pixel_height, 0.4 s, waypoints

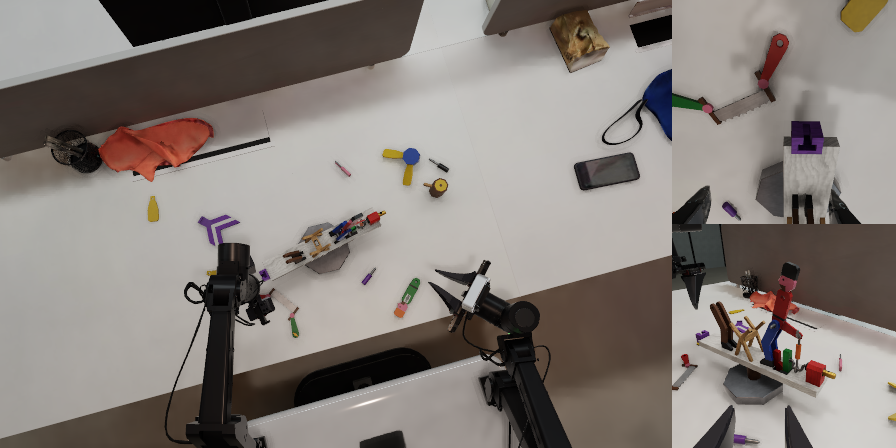R 220 1147 67, -87 6 49, 50 1 87, 28. L -175 1202 54, 13 99 8, -45 -1 89, 63. Camera 1353, 0 99 16, 100 0 0

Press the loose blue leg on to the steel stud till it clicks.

R437279205500500500501 L270270104500500498501
